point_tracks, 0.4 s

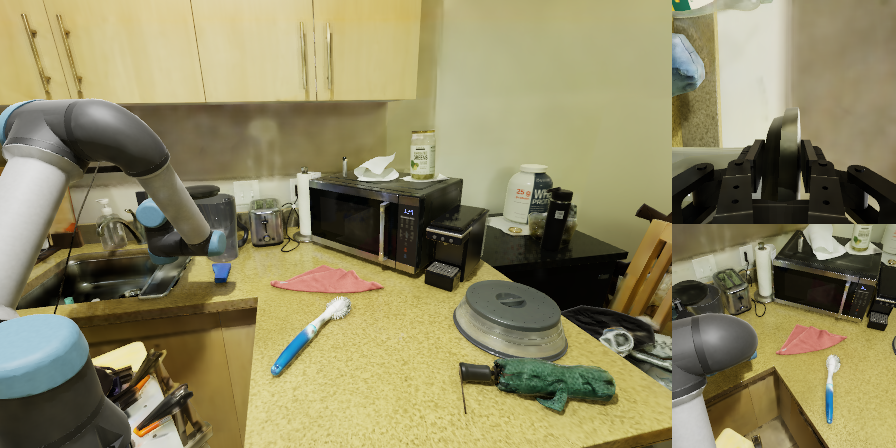R -572 -101 1120, -23 -25 94, -4 -96 -27, 27. Camera 542, -2 -94 -33
0: (168.6, 202.4, 1.007)
1: (179.0, 202.5, 1.126)
2: (176.8, 189.8, 1.113)

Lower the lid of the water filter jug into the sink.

0: (166.2, 201.5, 1.006)
1: (175.6, 198.8, 1.122)
2: (174.5, 193.3, 1.117)
